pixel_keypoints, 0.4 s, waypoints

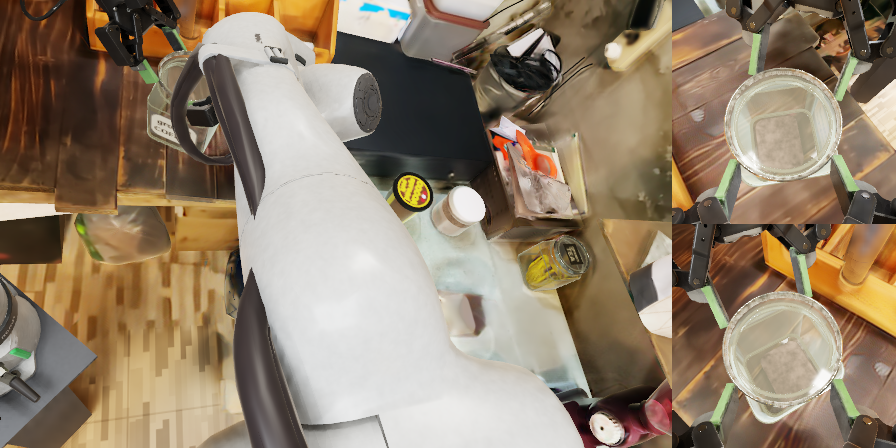R -209 -207 770, -73 -20 66, 63 -55 54, 75. L -276 -259 766, 30 64 71, -35 76 -54, 74. Camera 875, 35 -43 -83

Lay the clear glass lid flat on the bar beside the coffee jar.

R347322374280339391334304395 L212152387248302392291245404
